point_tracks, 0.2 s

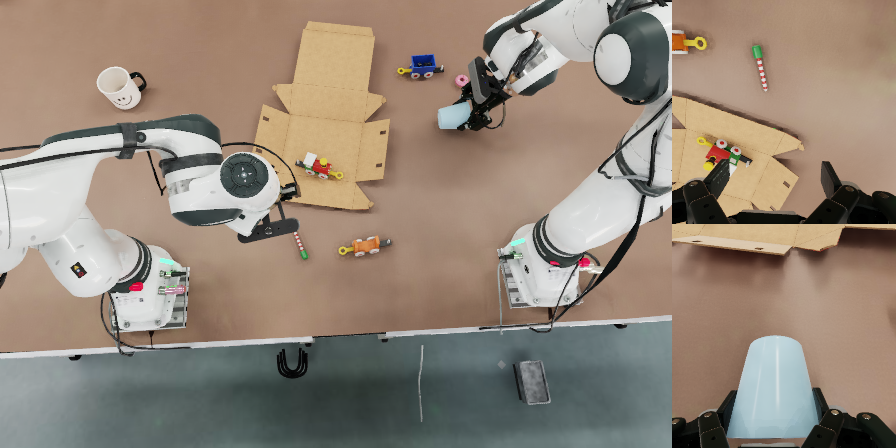R 358 -313 1244, -50 31 81, -8 -95 31, 74. L -157 -55 986, -5 5 100, -98 21 -6, 89. Camera 1139, -1 -31 -95
0: (490.2, 94.5, 1.147)
1: (460.6, 131.4, 1.230)
2: (455.3, 103.5, 1.259)
10: (262.3, 194.0, 0.866)
11: (245.4, 205.1, 0.982)
12: (291.7, 195.6, 0.989)

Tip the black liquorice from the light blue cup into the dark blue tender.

0: (491.0, 94.2, 1.145)
1: (460.1, 125.1, 1.234)
2: (457.0, 108.9, 1.251)
10: (262.3, 193.9, 0.866)
11: (245.4, 205.1, 0.982)
12: (291.7, 195.6, 0.989)
